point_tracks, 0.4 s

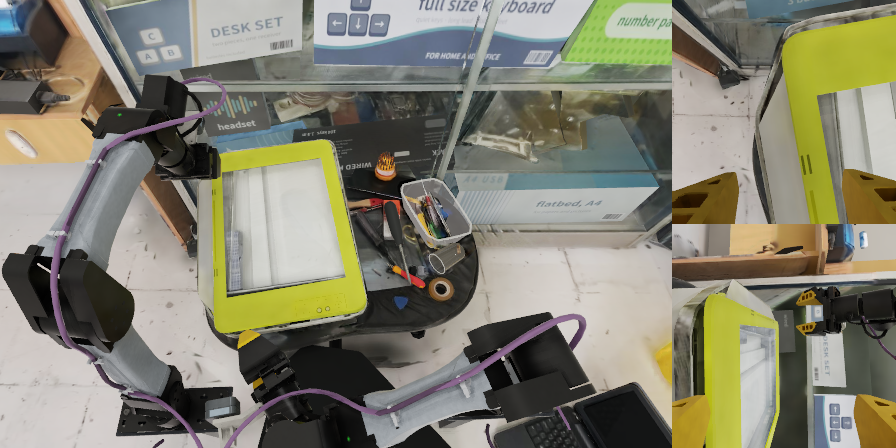R -132 193 624, -57 -65 50, -2 -59 -80, 69. L -277 -108 799, 0 10 100, 100 -3 0, 49. Camera 852, -1 -53 -85
0: (291.4, 416.1, 0.564)
1: (256.7, 356.9, 0.660)
2: (245.8, 337.2, 0.588)
10: (173.2, 153.3, 0.679)
11: (214.8, 169.3, 0.799)
12: (180.2, 170.4, 0.799)

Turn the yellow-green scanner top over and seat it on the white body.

0: (292.7, 419.7, 0.547)
1: (257.0, 359.3, 0.644)
2: (245.3, 338.6, 0.572)
10: (157.4, 149.6, 0.647)
11: (203.6, 165.3, 0.767)
12: (166.9, 166.3, 0.767)
